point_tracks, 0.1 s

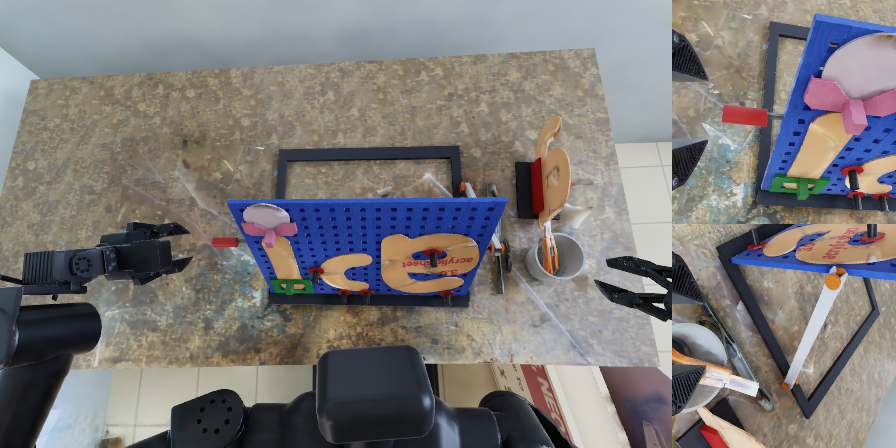R 564 105 838, -56 -23 80, 59 -79 19, 47. L -304 44 798, 34 -6 94, 10 99 3, 45. Camera 1127, -9 -28 -95
0: (677.1, 295.6, 0.742)
1: (598.6, 287.4, 0.832)
2: (613.4, 261.5, 0.844)
10: (133.9, 254.2, 0.686)
11: (184.6, 262.2, 0.799)
12: (181.0, 229.9, 0.797)

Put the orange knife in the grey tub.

done
